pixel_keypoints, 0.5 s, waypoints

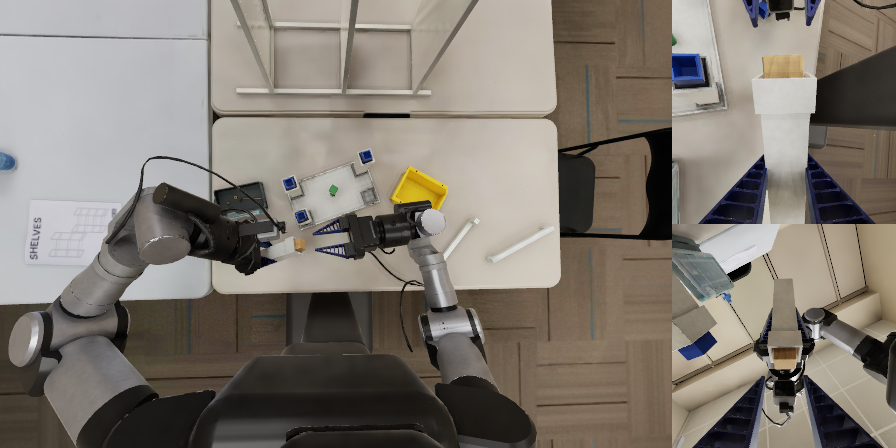R -45 44 621, -98 15 -10, 18 90 -41, 40. L -161 78 641, 48 28 83, 18 90 -40, 34. Camera 849, 4 -2 -100

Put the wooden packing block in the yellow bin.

R517518494469511496473549491 L400531501437552512437540490
